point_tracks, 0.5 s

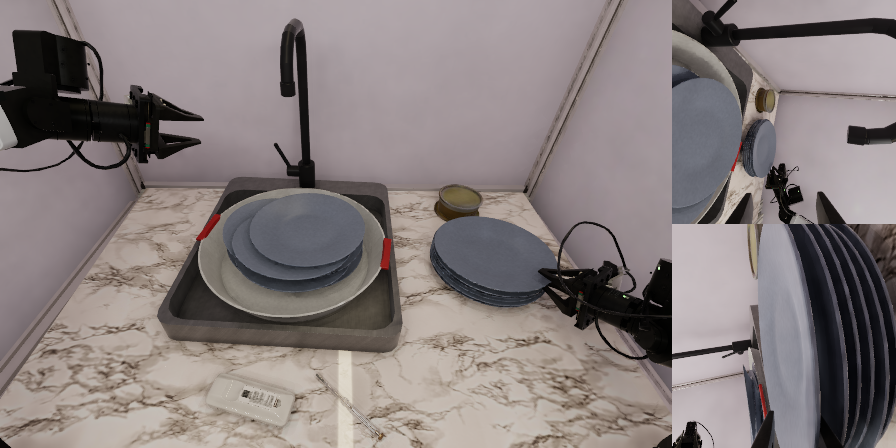R 400 103 638, -49 -30 82, 15 90 41, 23. L -239 -159 562, 76 -9 64, 30 -83 -48, 38. Camera 563, 2 -77 -64
0: (619.7, 309.8, 0.539)
1: (546.5, 268.5, 0.629)
2: (544.0, 287.2, 0.647)
10: (109.0, 122.4, 0.485)
11: (196.0, 112.7, 0.548)
12: (192.7, 145.7, 0.575)

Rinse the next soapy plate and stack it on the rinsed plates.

0: (621.1, 291.5, 0.529)
1: (544.5, 266.6, 0.634)
2: (548.0, 288.2, 0.641)
10: (109.0, 122.4, 0.485)
11: (196.0, 112.6, 0.548)
12: (192.7, 145.8, 0.576)
